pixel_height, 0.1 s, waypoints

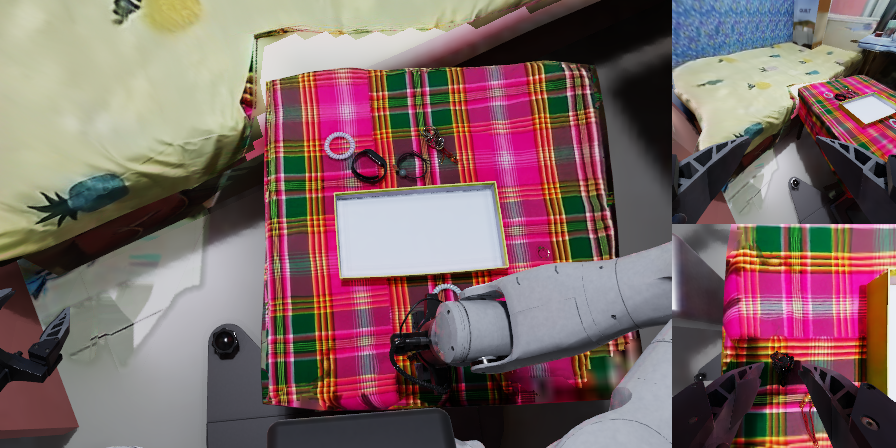R 138 1124 103, -21 98 0, -5 -1 100, 46. L -401 908 140, 27 57 78, 95 -3 -31, 79. Camera 1169, 0 96 27, 100 0 0

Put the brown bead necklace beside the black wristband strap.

R417350029500500500501
